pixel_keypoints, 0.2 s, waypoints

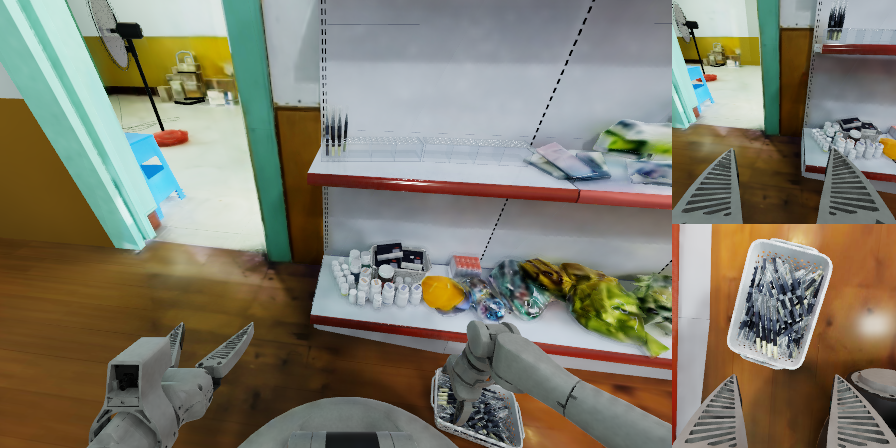R 326 488 770, 1 76 65, -5 65 -76, 119. L -223 197 504, 2 -23 97, 100 -1 -2, 119. Base. Head 0 36. Camera 1057, 0 -81 -58

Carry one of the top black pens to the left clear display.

R627732500608717500621800500 L343733500417657500345658500 B508494503
